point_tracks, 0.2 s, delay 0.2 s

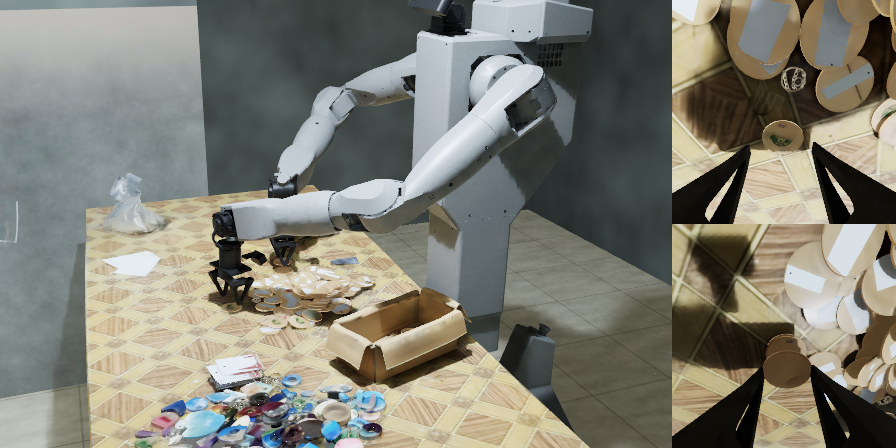R -158 102 2207, 0 94 34, 24 34 -91, 51. L -277 192 1988, -1 94 35, 66 27 -70, 70. Camera 894, 0 -94 -34
0: (281.7, 220.3, 2.166)
1: (280.5, 254.0, 2.240)
2: (284.7, 263.1, 2.175)
10: (229.9, 254.7, 1.946)
11: (241.4, 302.1, 1.957)
12: (222.3, 290.7, 2.019)

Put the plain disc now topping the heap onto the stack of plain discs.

0: (282.3, 222.7, 2.168)
1: (281.7, 256.9, 2.237)
2: (285.3, 264.8, 2.182)
10: (230.0, 256.6, 1.947)
11: (242.0, 304.2, 1.956)
12: (222.2, 292.4, 2.021)
